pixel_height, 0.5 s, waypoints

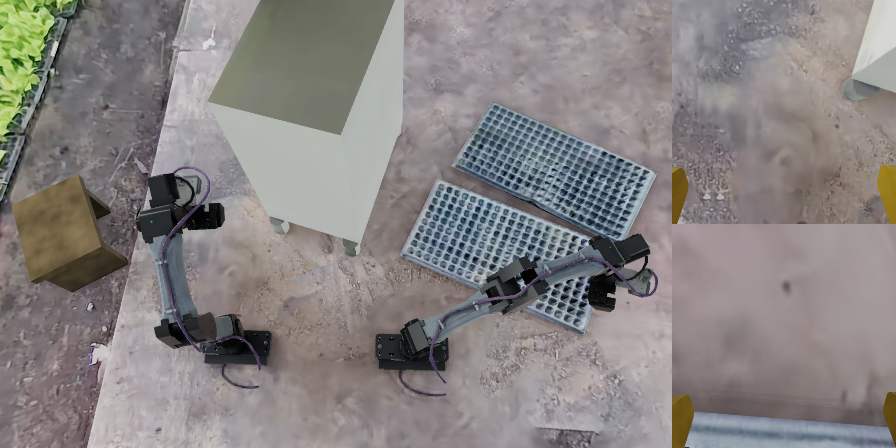R 595 1404 387, 38 91 -16, -37 -1 -93, 93. L -478 1149 544, 1 88 47, 100 0 -2, 93. Camera 1463, -10 91 40, 99 11 0

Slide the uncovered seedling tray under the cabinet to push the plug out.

R616296064499510497500 L199214314
